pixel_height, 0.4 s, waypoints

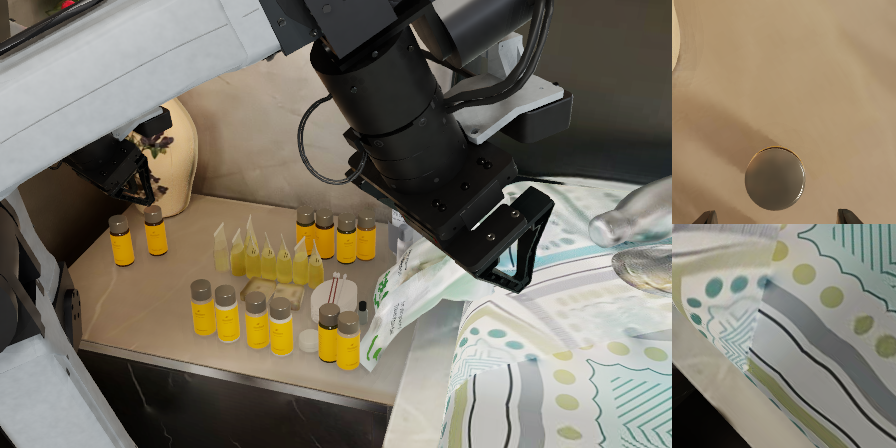R 95 300 461, 44 86 27, 52 0 -85, 98. L -265 508 896, 37 85 37, 72 -1 -70, 37. Camera 615, 0 53 85, 100 0 0

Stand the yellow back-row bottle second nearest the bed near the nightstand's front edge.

R468238315500500500501 L214165168503560501501
